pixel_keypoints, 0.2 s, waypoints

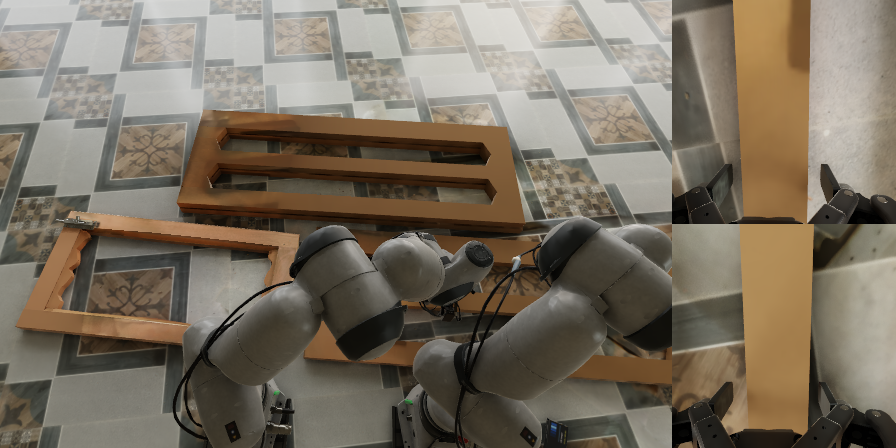R 656 253 1213, -3 47 88, -7 88 -47, 89. L 317 234 1220, -3 47 88, 7 -88 47, 89. Camera 1187, 2 -48 -88

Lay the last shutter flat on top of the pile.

R737606498712597500719655496 L614595500602591498604639502
